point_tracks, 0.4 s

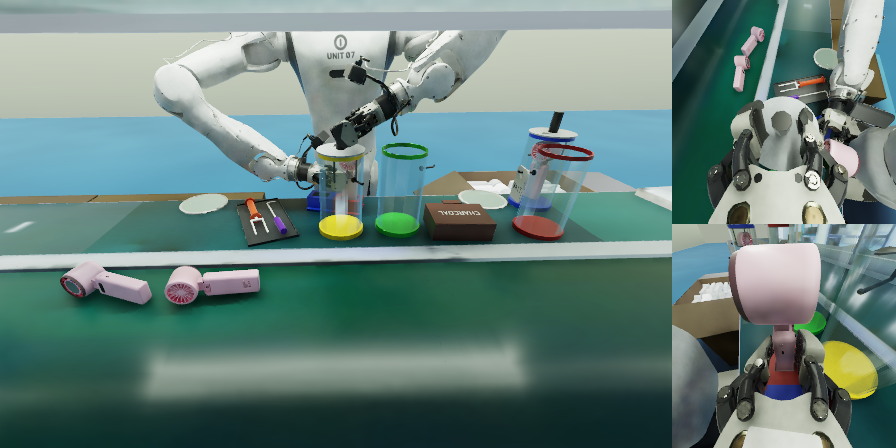R 30 -133 916, 96 20 -19, -27 48 -83, 30. L 3 -213 732, -88 47 11, -16 -50 85, 44. Camera 441, -1 -87 -50
0: (308.3, 172.5, 0.939)
1: (348.1, 176.5, 0.937)
2: (344.1, 182.4, 0.895)
10: (382.2, 109.0, 0.719)
11: (335.2, 131.4, 0.759)
12: (339.6, 138.1, 0.705)

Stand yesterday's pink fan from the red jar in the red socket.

0: (308.6, 173.9, 0.940)
1: (349.2, 176.7, 0.947)
2: (343.5, 185.3, 0.888)
10: (382.1, 109.4, 0.720)
11: (335.0, 131.5, 0.762)
12: (339.8, 138.8, 0.703)
